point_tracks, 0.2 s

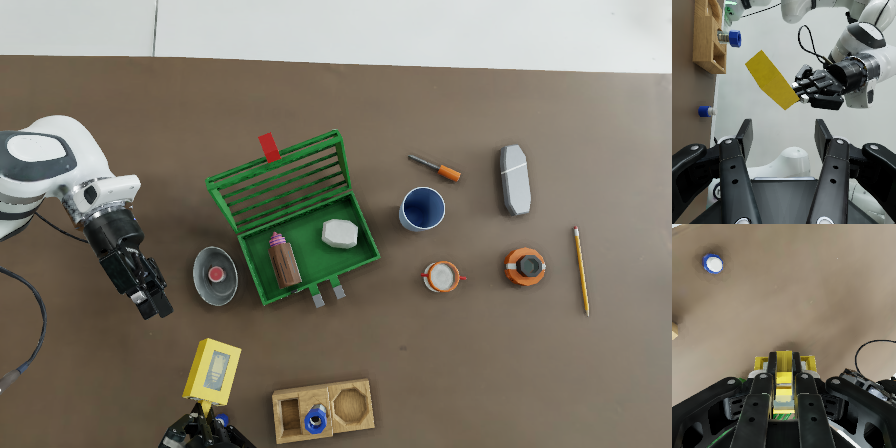R -192 276 626, -41 -18 89, -78 -44 -45, 15. L -271 133 661, 53 84 -12, 2 -16 -99, 60. Camera 875, 2 -15 -99
0: (216.5, 472.3, 0.519)
1: (213.5, 417.9, 0.634)
2: (191.4, 412.0, 0.618)
10: (120.7, 245.0, 0.675)
11: (147.1, 312.6, 0.621)
12: (167.1, 310.6, 0.700)

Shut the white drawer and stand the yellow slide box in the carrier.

0: (251.6, 474.3, 0.519)
1: (227.6, 424.4, 0.626)
2: (217.2, 418.7, 0.616)
10: (121.6, 243.0, 0.678)
11: (147.1, 310.4, 0.623)
12: (167.4, 308.8, 0.702)
